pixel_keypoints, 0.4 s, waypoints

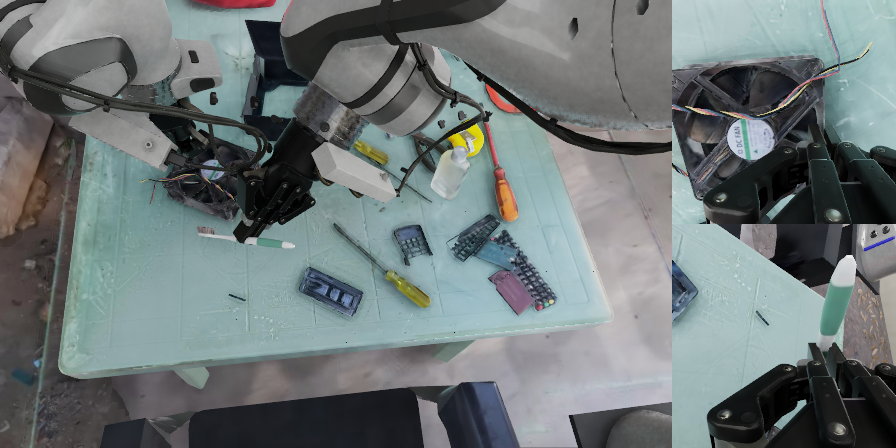R -119 12 636, -59 76 28, -59 -17 -79, 11. L -249 -112 767, -8 41 91, -90 -43 12, 8. Camera 704, 7 -43 -90

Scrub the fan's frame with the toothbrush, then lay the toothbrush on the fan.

R460389501414498490403493504 L328320499342388498352396499
